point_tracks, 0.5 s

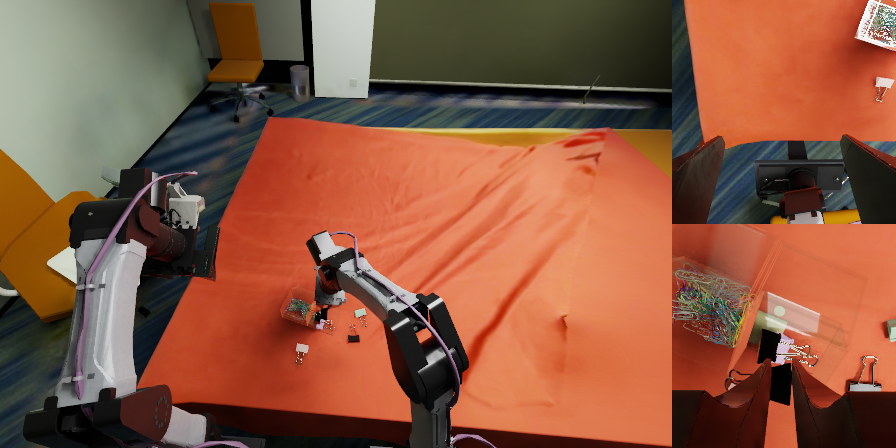R -29 218 833, -16 40 90, 99 11 13, 15. L -299 102 630, 3 29 96, 100 4 -4, 87. Camera 823, 1 -70 -72
0: (331.6, 295.3, 0.725)
1: (318.9, 303.2, 0.831)
2: (331.5, 304.1, 0.835)
10: (157.8, 263.2, 0.516)
11: (217.1, 274.2, 0.628)
12: (166.5, 271.9, 0.633)

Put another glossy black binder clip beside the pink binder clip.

0: (332.3, 290.1, 0.709)
1: (320.6, 296.8, 0.818)
2: (327.9, 297.4, 0.821)
10: (157.8, 263.1, 0.516)
11: (217.1, 274.1, 0.628)
12: (166.5, 271.8, 0.632)
